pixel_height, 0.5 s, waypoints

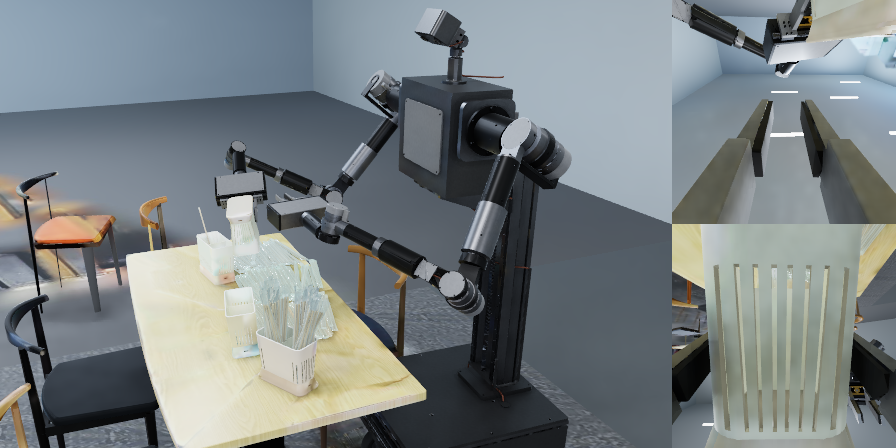R -273 678 1899, 14 53 -84, 99 -10 10, 66. L -146 575 1788, -45 -5 89, -89 2 -45, 17. Camera 927, 0 34 94, 100 0 0

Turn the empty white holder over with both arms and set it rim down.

R226265121510563498494 L283198352500500500499
